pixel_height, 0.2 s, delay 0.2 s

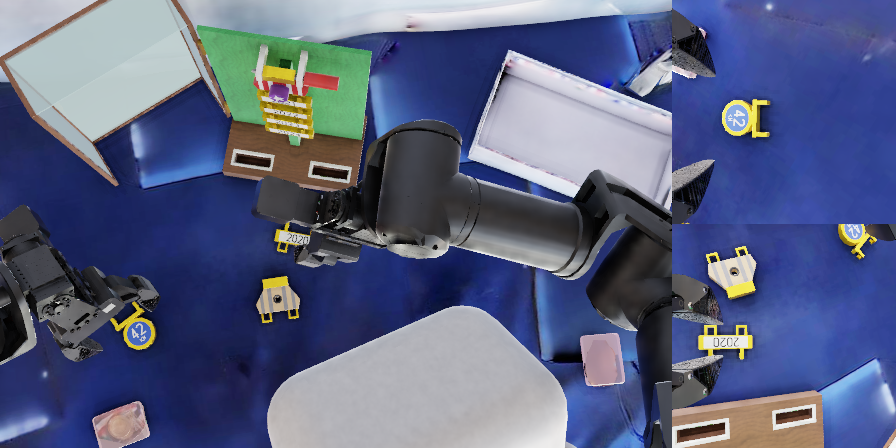R -48 1066 184, -37 92 8, 20 0 98, 32. L -296 1068 52, 13 98 -16, 78 0 63, 82. Camera 1132, 0 98 19, 100 0 0

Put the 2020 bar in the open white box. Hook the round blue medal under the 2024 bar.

R300236056500499500502 L130329053501500499479
